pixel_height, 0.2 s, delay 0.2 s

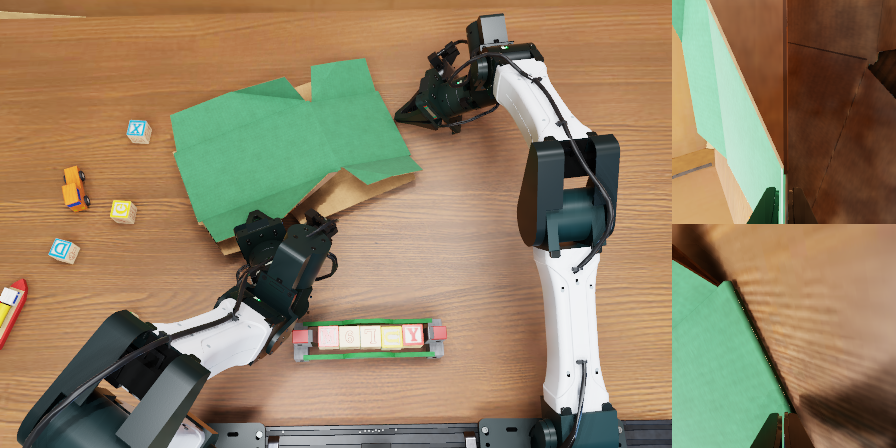R 102 864 497, -76 64 6, 62 75 -22, 0. L -133 806 289, -32 48 82, 16 88 -45, 3. Camera 882, -1 94 33, 100 1 0

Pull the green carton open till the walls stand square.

R403115020500500500500 L257217077500500499497
